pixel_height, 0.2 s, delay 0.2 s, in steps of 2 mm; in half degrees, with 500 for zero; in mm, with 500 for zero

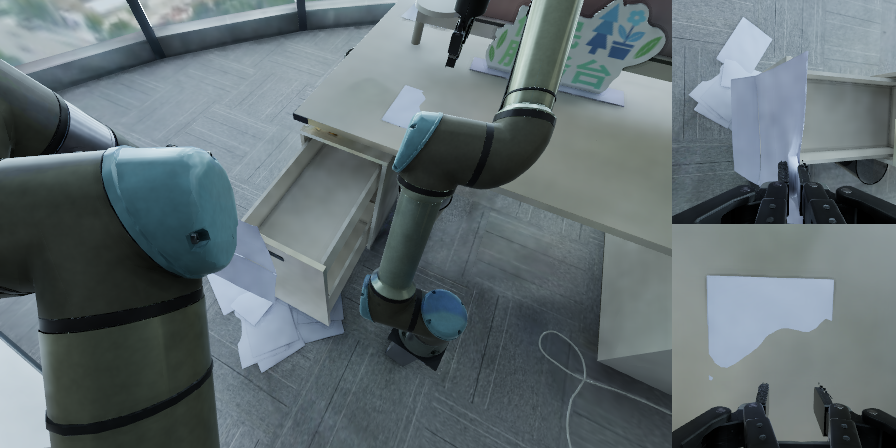R 324 449 812, 0 100 0, 47 0 88, 40. L -222 363 253, 14 94 32, 42 -34 84, 9. Camera 1365, 0 85 52, 100 0 0

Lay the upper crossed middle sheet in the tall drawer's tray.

R454058458500500500500 L236127516537500481491
